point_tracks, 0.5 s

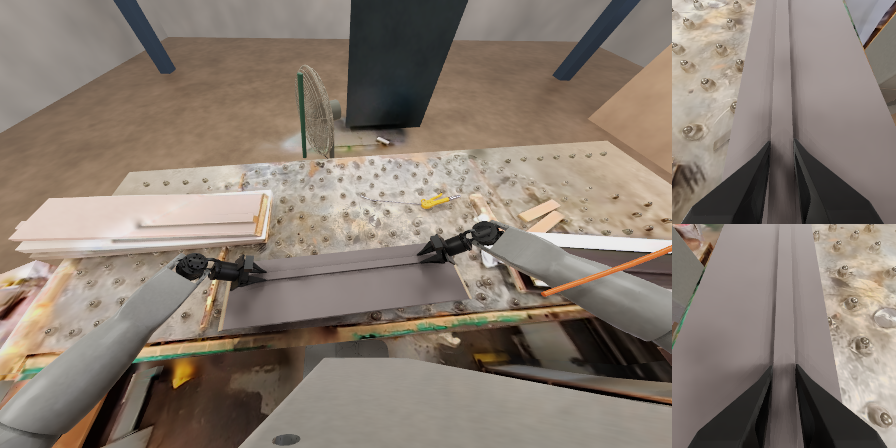R 319 126 698, -70 45 55, -12 -83 54, 27. L -259 185 666, 71 31 63, 11 84 -54, 27. Base. Camera 724, 0 -54 -84
0: (455.7, 245.3, 0.632)
1: (424.1, 264.0, 0.686)
2: (419.5, 252.2, 0.711)
10: (226.3, 271.1, 0.590)
11: (262.3, 282.8, 0.653)
12: (263.6, 269.8, 0.678)
base: (0.000, 0.000, 0.000)

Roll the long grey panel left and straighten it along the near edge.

0: (455.7, 246.6, 0.626)
1: (423.1, 263.6, 0.683)
2: (419.7, 254.4, 0.703)
10: (223.2, 269.3, 0.589)
11: (259.7, 277.8, 0.659)
12: (260.4, 272.2, 0.670)
base: (0.000, 0.000, 0.001)
